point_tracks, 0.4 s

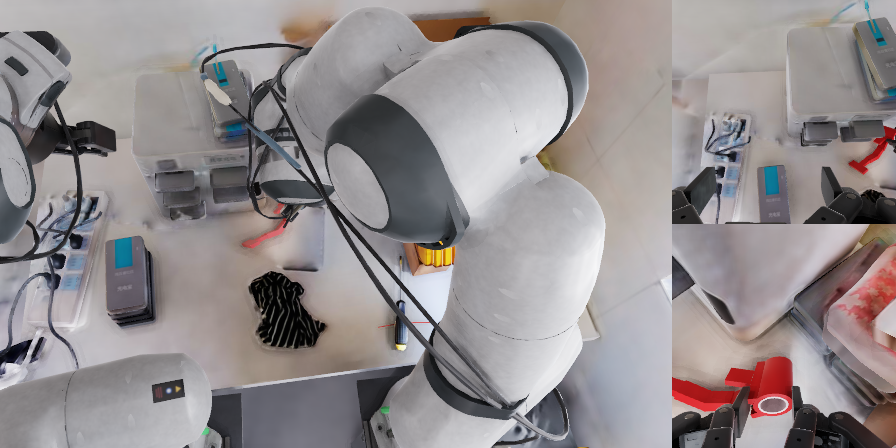R -84 -49 1022, -35 15 92, 58 -74 34, 39. L -358 -97 661, -10 3 99, 99 -7 10, 89. Camera 934, 7 -48 -88
0: (313.7, 187.8, 0.911)
1: (287.1, 210.6, 1.012)
2: (304.2, 190.1, 1.032)
10: (22.1, 132.9, 0.541)
11: (111.9, 149.8, 0.666)
12: (27.1, 154.1, 0.655)

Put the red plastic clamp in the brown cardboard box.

0: (316.0, 186.4, 0.898)
1: (294.7, 202.7, 1.006)
2: (300.6, 195.6, 1.012)
